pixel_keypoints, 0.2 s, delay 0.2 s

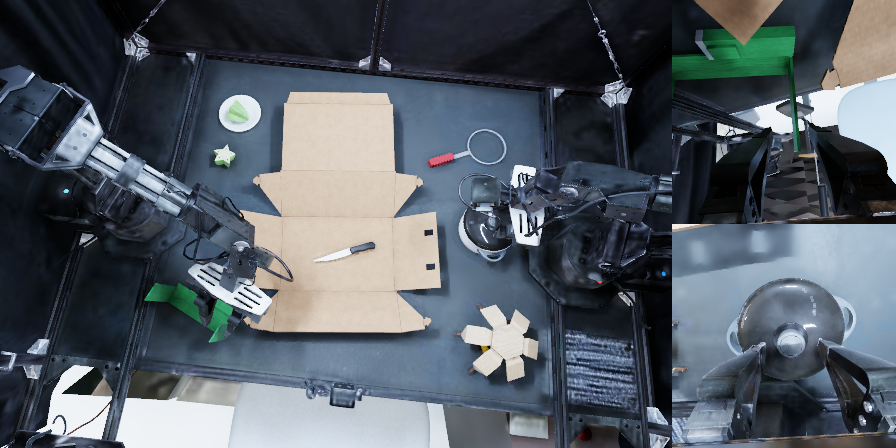R 328 -5 858, -17 26 95, 12 -95 29, 51. L -219 190 785, -33 76 56, 87 48 -14, 36. Camera 897, 1 -29 -96

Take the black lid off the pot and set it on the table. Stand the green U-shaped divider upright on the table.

R696470505660508511660488497 L393588499386658502377650496
